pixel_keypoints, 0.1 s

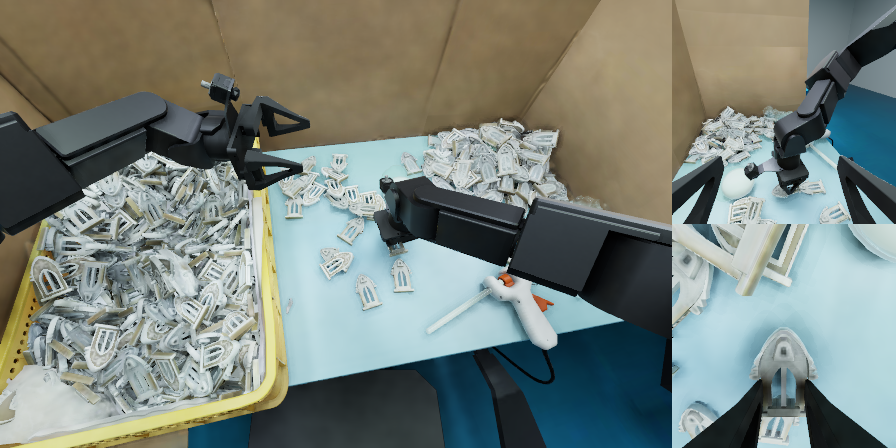R 133 37 670, 1 51 86, 97 -23 13, 31. L -57 -121 456, 100 6 -3, -6 86 -51, 90. Base. Camera 635, -1 -50 -86

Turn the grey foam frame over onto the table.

R565481505547526508564519505 L386376500458425497467344503 B500500500
